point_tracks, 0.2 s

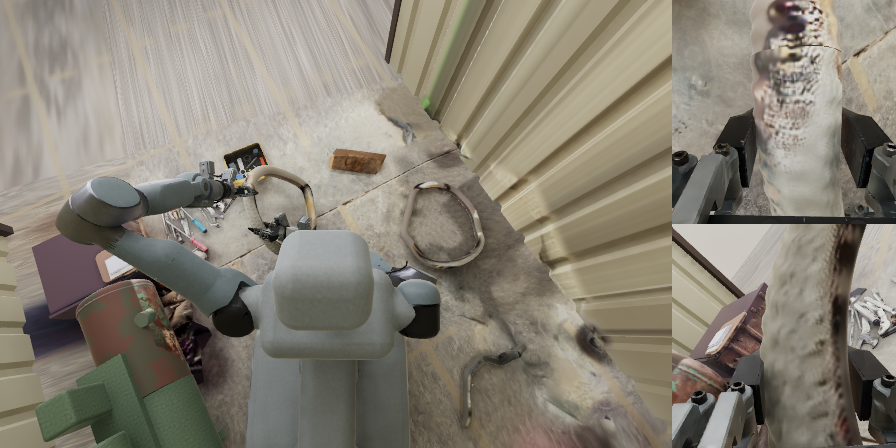R -313 9 1239, -91 -22 34, 40 -46 79, 42. L -323 -116 1240, 37 -3 93, 92 -7 -37, 45. Camera 1514, 0 -31 -95
0: (280.9, 233.7, 1.198)
1: (249.0, 230.2, 1.214)
2: (258.8, 222.6, 1.263)
10: (230.3, 191.7, 1.128)
11: (258.6, 192.8, 1.228)
12: (244.5, 194.5, 1.252)

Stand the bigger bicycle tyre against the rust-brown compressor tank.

0: (280.9, 233.7, 1.198)
1: (252.4, 227.6, 1.231)
2: (255.6, 225.1, 1.247)
10: (230.3, 191.8, 1.129)
11: (253.7, 193.4, 1.236)
12: (249.4, 193.9, 1.244)
